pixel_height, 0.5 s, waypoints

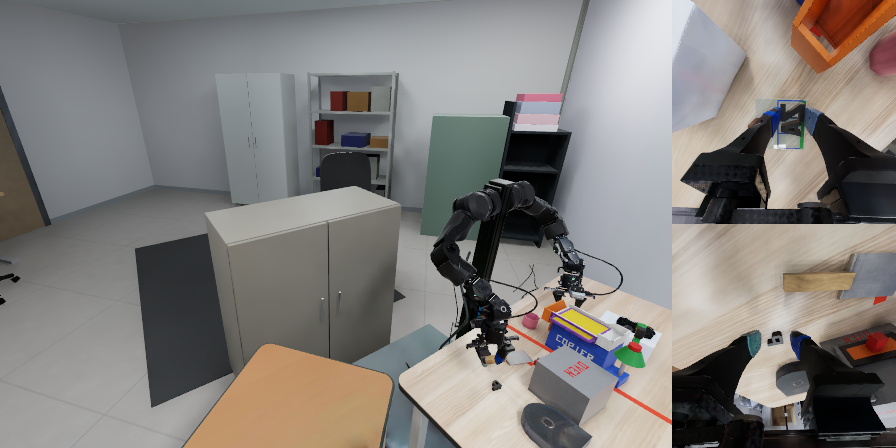R 487 789 752, 8 100 -4, 99 -7 14, 35. L 905 806 1014, -15 90 -40, -93 0 36, 29. Camera 843, 0 39 92, 100 0 0

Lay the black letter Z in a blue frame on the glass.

R492371038494479506501 L566314037500500500494
